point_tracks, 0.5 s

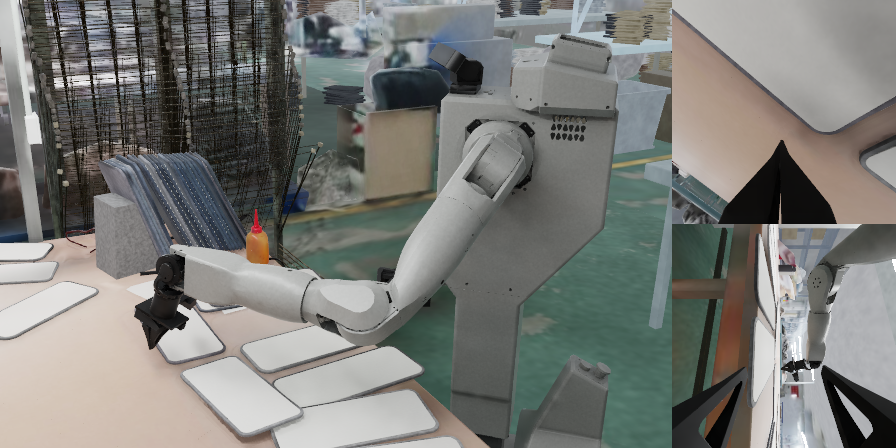R 108 197 1918, -45 30 -84, 1 -94 -33, 88. L -412 271 1738, -33 86 39, 85 45 -28, 0. Base. Head 25 57. Camera 895, 0 -94 -34
0: (397.9, 285.7, 2.020)
1: (379.0, 322.8, 1.936)
2: (380.1, 283.3, 1.900)
10: (165.8, 300.7, 1.691)
11: (156.5, 346.6, 1.735)
12: (149.5, 342.3, 1.740)
base: (0.000, 0.000, 0.000)
head: (0.438, 0.999)

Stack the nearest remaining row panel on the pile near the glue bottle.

0: (399.0, 286.6, 2.013)
1: (380.8, 324.4, 1.930)
2: (381.9, 284.4, 1.893)
